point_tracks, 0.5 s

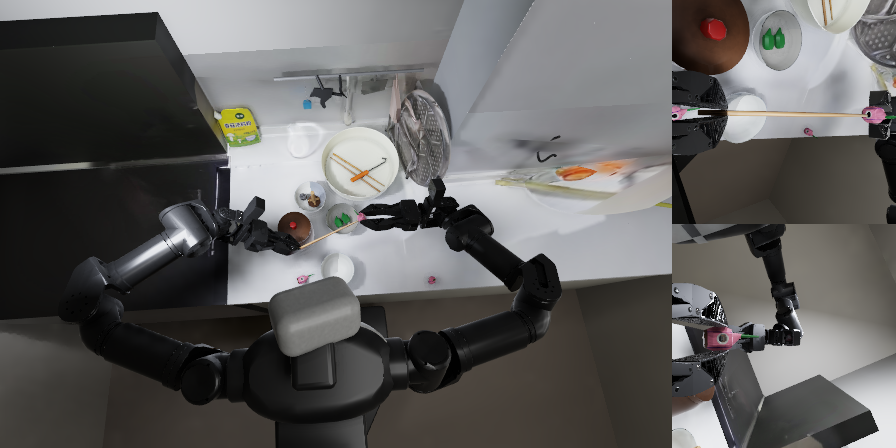R 79 -18 997, -99 6 -14, -13 -77 62, 26. L -121 73 1065, 80 29 52, 13 76 -63, 6. Camera 1219, -1 -29 -96
0: (402.8, 215.6, 1.014)
1: (364.6, 223.9, 0.983)
2: (361.7, 212.0, 1.012)
10: (261.7, 237.1, 1.003)
11: (297.4, 250.9, 1.056)
12: (296.9, 244.2, 1.073)

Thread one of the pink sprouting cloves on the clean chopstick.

0: (405.0, 215.5, 1.013)
1: (366.1, 220.8, 0.990)
2: (364.7, 215.6, 1.003)
10: (261.9, 236.9, 1.001)
11: (297.7, 249.9, 1.056)
12: (297.4, 244.7, 1.069)
